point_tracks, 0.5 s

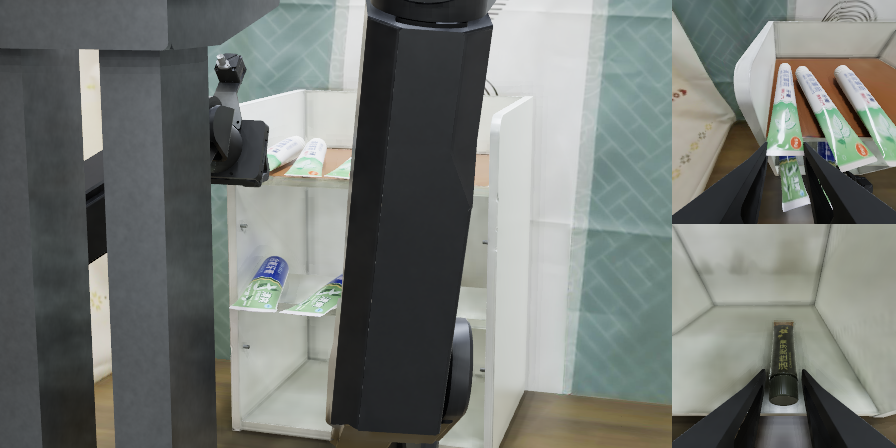R 89 233 1377, 29 10 95, 95 6 -29, 40. L -102 -61 1333, 29 24 93, 95 6 -31, 38. Camera 532, 0 -98 -20
0: (386.4, 426.4, 1.262)
1: (386.7, 416.8, 1.386)
2: (435.8, 422.5, 1.368)
10: (207.1, 138.9, 1.222)
11: (271.1, 172.0, 1.324)
12: (224.6, 169.7, 1.342)

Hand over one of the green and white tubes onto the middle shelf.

0: (378.5, 435.0, 1.232)
1: (379.0, 424.4, 1.356)
2: (429.9, 430.5, 1.338)
10: (202.3, 109.3, 1.189)
11: (254.4, 145.1, 1.296)
12: (238.1, 144.5, 1.303)
